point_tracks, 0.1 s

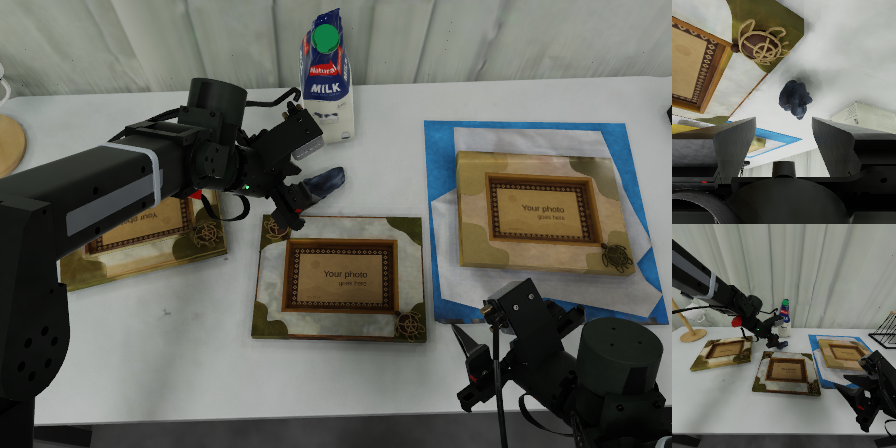R 163 113 632, -48 -37 80, -83 48 -28, 49. L -45 -52 739, 58 8 81, -50 -75 44, 54. Camera 702, -2 -44 -90
0: (557.8, 381.6, 0.536)
1: (496.8, 305.0, 0.641)
2: (452.3, 336.1, 0.622)
10: (239.8, 171.7, 0.642)
11: (290.6, 167.1, 0.755)
12: (316.2, 205.6, 0.723)

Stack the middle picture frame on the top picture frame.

0: (541.6, 368.2, 0.543)
1: (488.0, 299.9, 0.655)
2: (439.9, 328.9, 0.633)
10: (228.3, 197.8, 0.626)
11: (276.5, 185.4, 0.743)
12: (309.9, 223.2, 0.709)
